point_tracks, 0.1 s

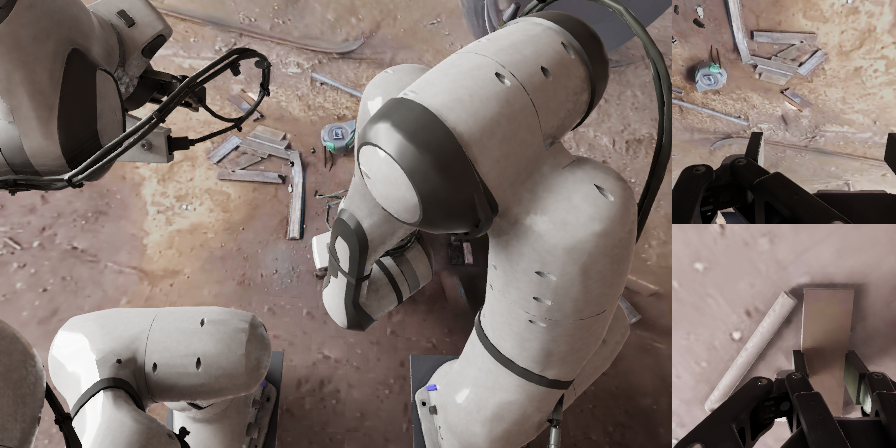R 48 124 1013, 1 45 89, 80 53 -28, 33. L -247 -173 684, 4 -2 100, -100 -5 4, 89. Camera 969, -2 -46 -89
0: (360.3, 260.4, 0.906)
1: (348.5, 275.0, 1.020)
2: (368.7, 289.1, 1.005)
10: (124.4, 80.8, 0.564)
11: (128.3, 103.3, 0.686)
12: (202.2, 106.1, 0.682)

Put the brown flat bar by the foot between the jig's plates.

0: (361.2, 253.5, 0.873)
1: (355.5, 274.1, 0.983)
2: (363.4, 279.5, 0.977)
